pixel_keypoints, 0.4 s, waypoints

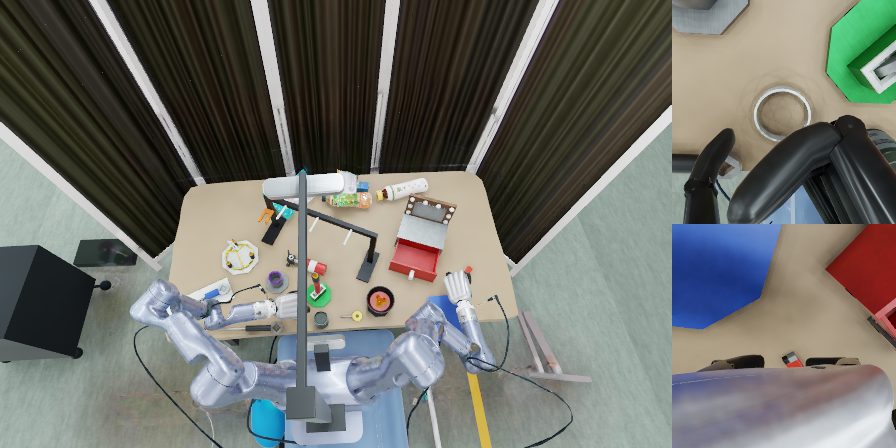R 437 214 1320, 27 11 96, -43 -88 22, 37, tips -11 91 131, -25 117 152, -27 73 96, -43 81 86, -57 79 69. L -148 296 1292, 1 48 88, 100 -6 2, 75, tips 27 71 139, 43 134 148, 37 72 85, 53 78 76, 67 77 62. Camera 1331, -1 -48 -88

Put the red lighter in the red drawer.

R621589511627599505616577511t500500500i500499500 L454610500470624500446626500
